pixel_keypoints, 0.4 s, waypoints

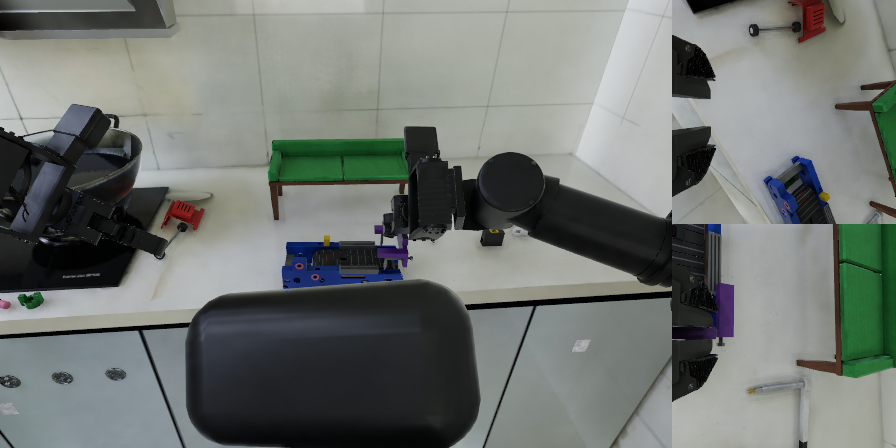R 129 13 801, 0 20 98, 100 1 0, 11. L -296 31 653, 27 32 91, 90 24 -36, 25. Camera 562, 0 -83 -55

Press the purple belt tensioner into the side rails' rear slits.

R578498510562517508572517508 L250491500324536499301523501
